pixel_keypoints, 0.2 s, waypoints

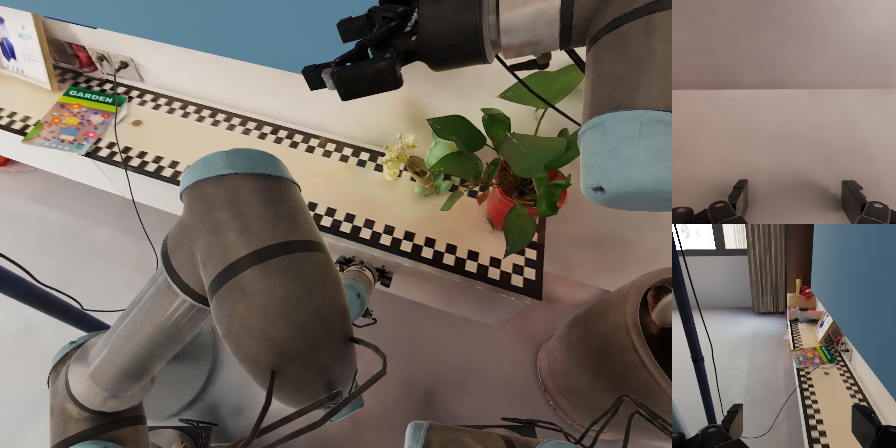R -12 -181 371, -84 -6 54, 37 -78 50, 87. L 85 108 926, 21 -11 97, -94 -29 17, 76. Camera 1018, 1 -52 -85

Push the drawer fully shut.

R599207501467294497507209503 L526573506513548506551566505
